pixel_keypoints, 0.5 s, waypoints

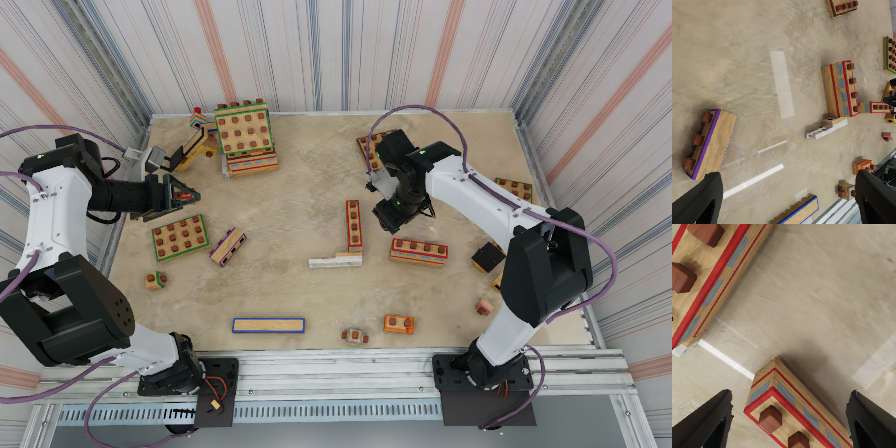R 131 -10 844, -8 36 93, 78 -56 29, 58. L -302 -46 751, 66 3 75, 74 -20 -64, 69. Camera 845, -1 -49 -87

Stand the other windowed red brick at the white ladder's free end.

R620493497591555477593505500 L286459500363457497340474502
